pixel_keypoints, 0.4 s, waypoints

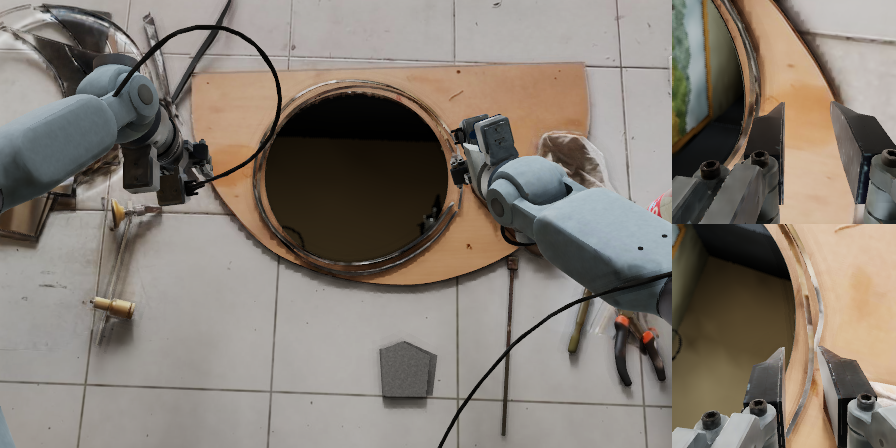R 204 -111 1291, -13 -24 96, 94 -33 5, 19. L -210 -73 1262, 22 26 94, -97 11 19, 24. Camera 1331, 0 -28 -96

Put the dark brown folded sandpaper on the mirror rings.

R612534471581511475611499474 L289403456311444460341438460
